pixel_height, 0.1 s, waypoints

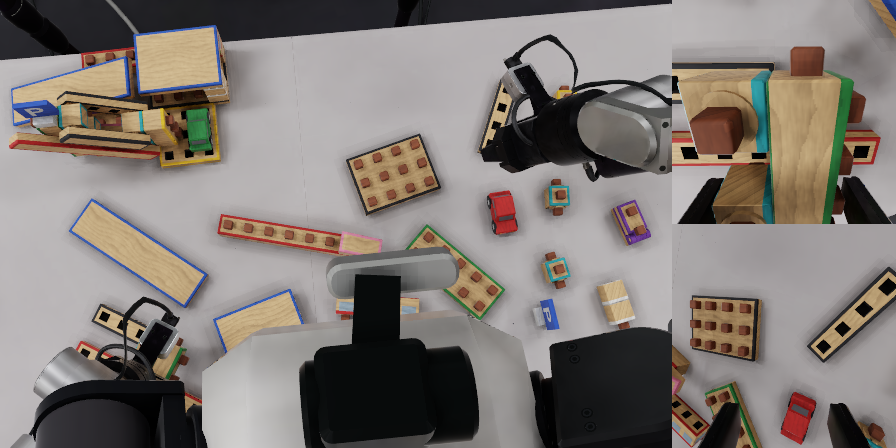R 251 1094 282, -39 92 8, 86 33 39, 57. L -280 1157 -66, 0 100 0, 91 0 -42, 75. Camera 1224, 0 99 15, 100 0 0

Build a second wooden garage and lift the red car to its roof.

R563124087508536471494 L144389068501500501460
